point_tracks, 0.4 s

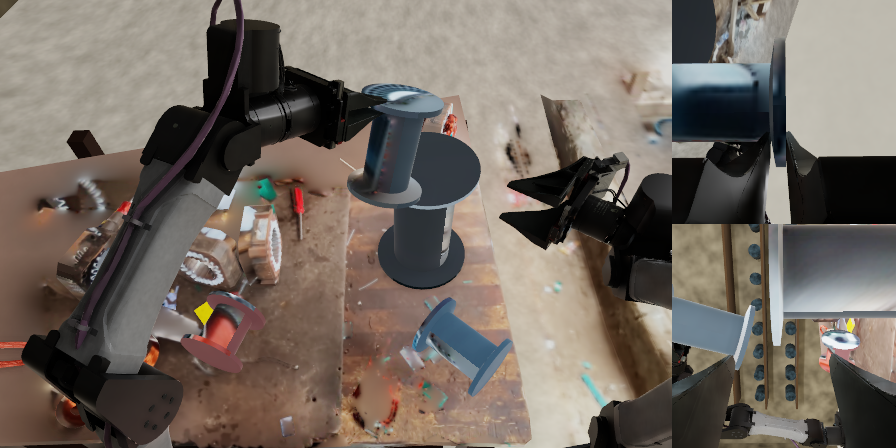R 278 -37 755, -76 -45 47, 10 63 77, 71. L 46 -151 613, 65 -34 68, 13 -83 -54, 11. Camera 823, -10 -63 -77
0: (591.4, 235.8, 0.699)
1: (519.7, 179.8, 0.720)
2: (509.0, 218.7, 0.790)
10: (307.0, 124.3, 0.531)
11: (374.3, 93.2, 0.604)
12: (370.2, 116.8, 0.621)

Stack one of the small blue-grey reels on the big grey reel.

0: (591.4, 235.7, 0.699)
1: (519.7, 179.6, 0.720)
2: (509.0, 218.7, 0.790)
10: (332.4, 115.6, 0.572)
11: (397.0, 69.4, 0.623)
12: (396.1, 83.4, 0.637)
